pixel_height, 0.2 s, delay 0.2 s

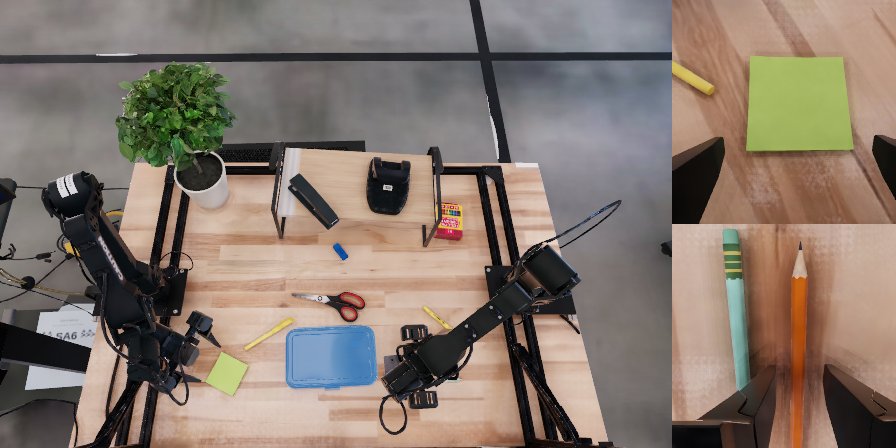R 196 1038 102, -1 100 0, -5 0 100, 23. L -293 1003 114, 56 79 -25, -43 2 -90, 79. Camera 1051, 1 91 42, 100 -1 0

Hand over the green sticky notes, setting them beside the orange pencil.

R413369013500500500501 L204362046498499501501
